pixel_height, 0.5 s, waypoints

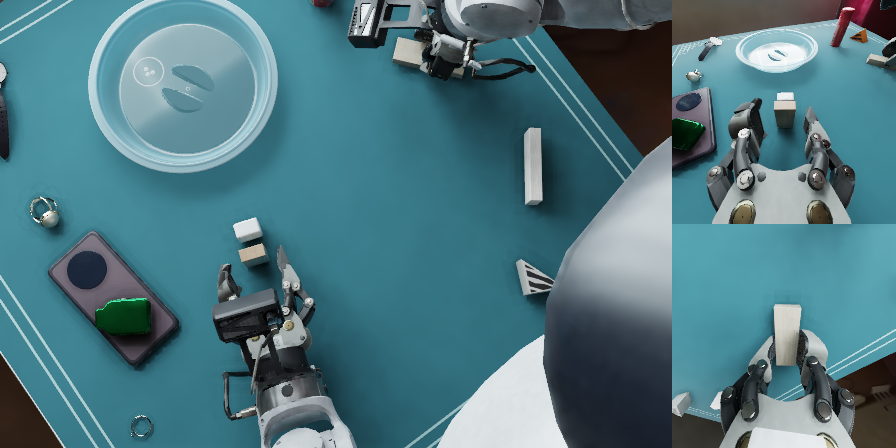R 119 997 378, -20 98 4, 21 0 98, 29. L -93 962 110, -29 25 92, 95 0 30, 54. Camera 1015, 0 99 16, 100 0 0

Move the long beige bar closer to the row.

R431057031501494500471 L236287071470536496514
